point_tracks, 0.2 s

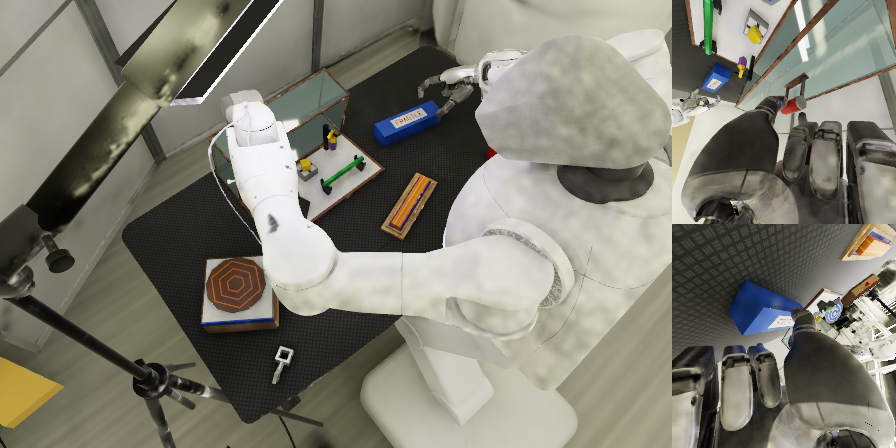R 287 -353 1353, -51 67 53, 47 74 -48, 74, tips -51 -55 202, -48 -141 202, -18 -77 99, 1 -78 93, 19 -85 82. L -183 -255 1084, -2 10 99, -61 -79 7, 31, tips -47 78 196, -46 118 198, -21 74 101, -1 77 95, 18 83 84. Camera 1043, 0 -52 -86
0: (459.4, 70.5, 1.289)
1: (423.9, 95.4, 1.376)
2: (442.1, 114.8, 1.331)
3: (-0.051, -0.055, 0.202)
4: (-0.048, -0.141, 0.202)
5: (-0.018, -0.077, 0.099)
6: (0.001, -0.078, 0.093)
7: (0.019, -0.085, 0.082)
10: (250.6, 97.8, 0.964)
11: (252.6, 108.6, 1.085)
12: (265.5, 125.2, 1.082)
13: (-0.047, 0.078, 0.196)
14: (-0.046, 0.118, 0.198)
15: (-0.021, 0.074, 0.101)
16: (-0.001, 0.077, 0.095)
17: (0.018, 0.083, 0.084)

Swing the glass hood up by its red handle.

0: (459.4, 70.5, 1.289)
1: (423.7, 95.2, 1.376)
2: (442.2, 115.0, 1.330)
3: (-0.051, -0.056, 0.202)
4: (-0.048, -0.140, 0.202)
10: (248.3, 95.0, 0.968)
11: (250.6, 106.1, 1.089)
12: (263.7, 122.7, 1.086)
